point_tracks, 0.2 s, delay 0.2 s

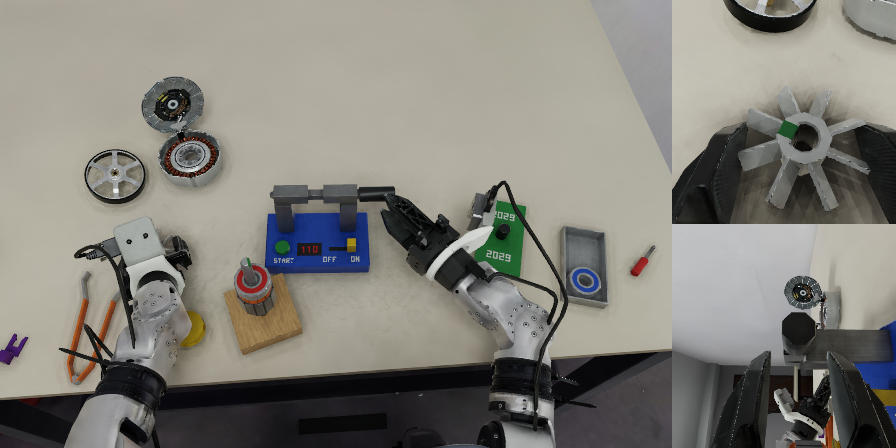R 68 -20 685, -66 -65 37, 1 49 87, 35. L -258 35 752, -34 -44 83, 92 -33 20, 61. Camera 687, 0 -50 -87
0: (459.6, 272.3, 0.641)
1: (391.1, 197.0, 0.662)
2: (387.7, 219.1, 0.709)
10: (157.5, 296.1, 0.653)
11: (180.6, 239.2, 0.760)
12: (123.8, 258.8, 0.744)

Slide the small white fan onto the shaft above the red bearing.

0: (462.3, 274.4, 0.638)
1: (393.2, 197.3, 0.654)
2: (389.2, 221.9, 0.708)
10: (155.7, 293.1, 0.647)
11: (164.6, 241.0, 0.751)
12: (136.6, 250.8, 0.743)
